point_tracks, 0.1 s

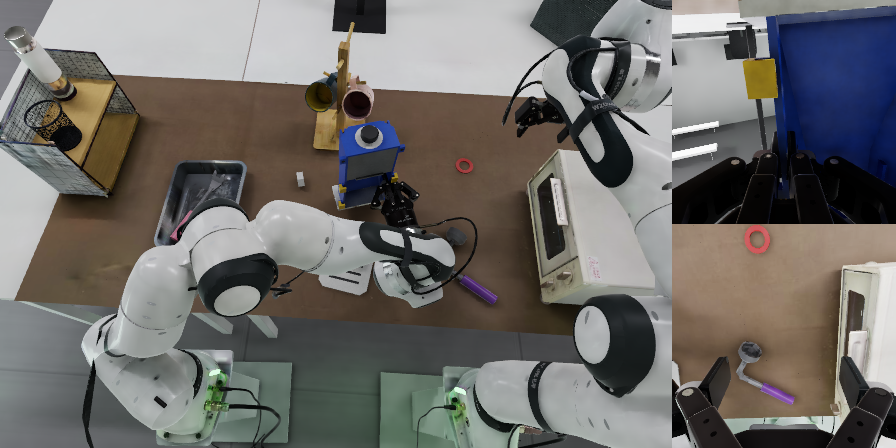R 456 -197 893, -5 39 92, 99 15 -1, 87. L 132 -127 1037, -23 -91 35, -97 18 -17, 7. Camera 1045, 1 -41 -91
0: (569.7, 100.9, 0.783)
1: (514.6, 133.3, 0.893)
2: (561.7, 140.4, 0.892)
10: (399.8, 216.6, 0.995)
11: (381.7, 176.2, 1.035)
12: (391.3, 174.6, 1.040)

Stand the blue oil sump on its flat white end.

0: (569.8, 100.9, 0.783)
1: (514.6, 133.3, 0.893)
2: (561.7, 140.4, 0.892)
10: (401.9, 217.5, 1.012)
11: (385.0, 178.0, 1.055)
12: (392.2, 176.7, 1.058)
